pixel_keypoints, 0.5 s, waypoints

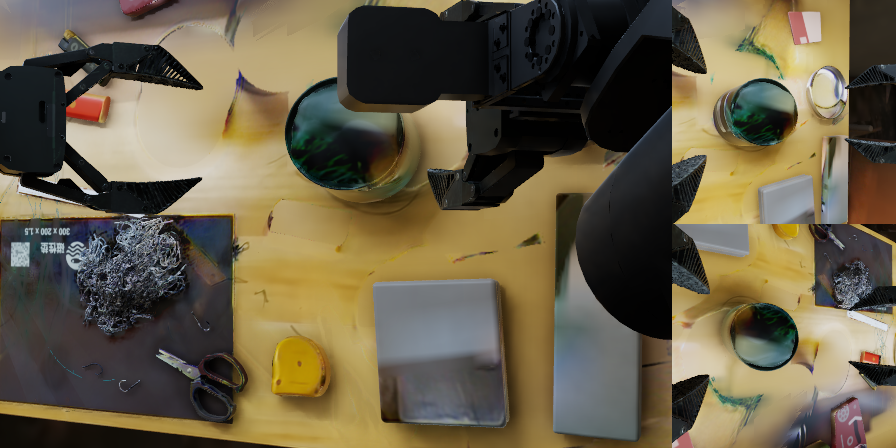R 73 -77 636, -27 2 96, 0 -100 3, 74. L -109 -75 719, 91 1 42, 0 100 -3, 74. Camera 718, -42 -3 -91

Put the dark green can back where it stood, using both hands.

R678296458600451466601230466 L197352479350461481351270481
